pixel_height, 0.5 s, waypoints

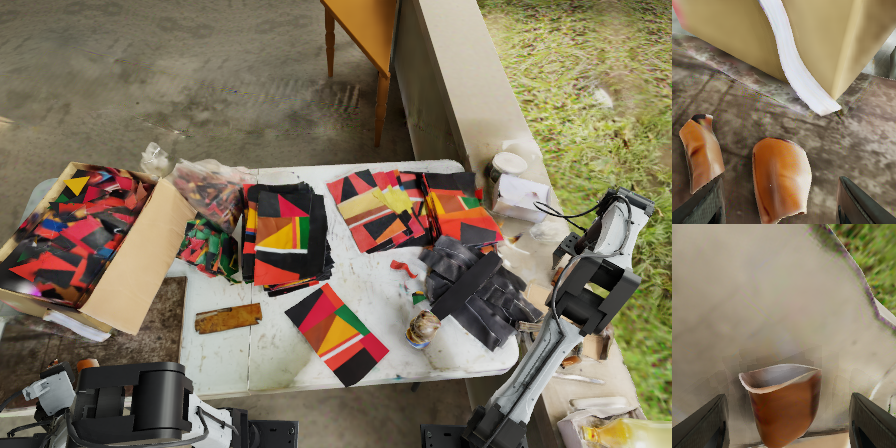R 557 928 487, -8 99 -8, 72 0 -70, 60. L -514 890 227, -36 44 82, 91 -1 41, 55. Camera 970, 0 83 56, 100 0 0

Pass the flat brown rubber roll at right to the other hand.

R566275026501500499499 L078380080500500500501
